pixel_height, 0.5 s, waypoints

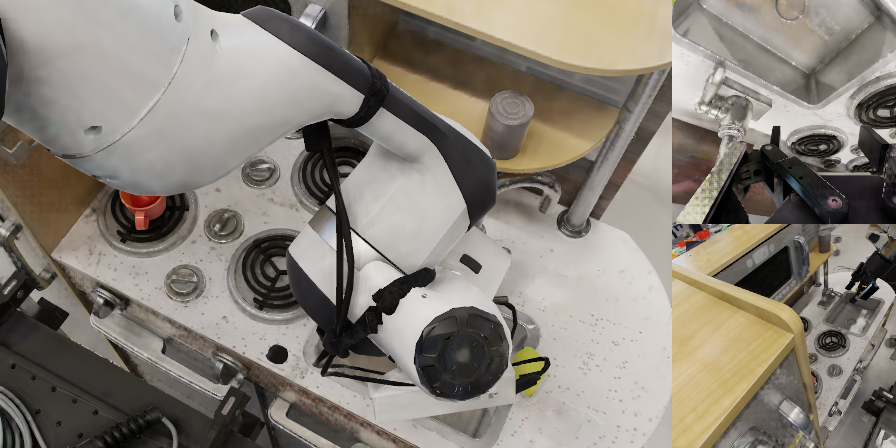R 72 792 370, -5 84 54, -99 4 -15, 73. Camera 906, 0 87 49, 100 0 0

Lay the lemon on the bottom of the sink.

R539372084500538504499
